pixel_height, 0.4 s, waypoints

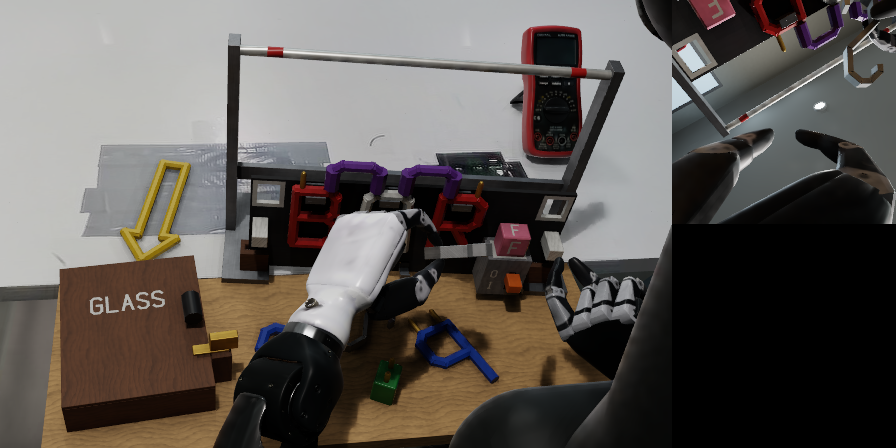R 273 541 526, -35 -20 91, -83 -38 -41, 16, tips -6 92 167, -6 134 176, -16 96 119, -34 97 119, -51 98 109. L 162 570 554, 82 37 45, -12 -65 75, 11, tips -13 100 168, -14 139 175, 1 103 122, 22 107 121, 38 110 118. Camera 719, 7 70 71, 99 -10 0

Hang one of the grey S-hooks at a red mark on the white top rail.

R573251192501500499505t500500500i500500500 L433245154500501500489t500500500
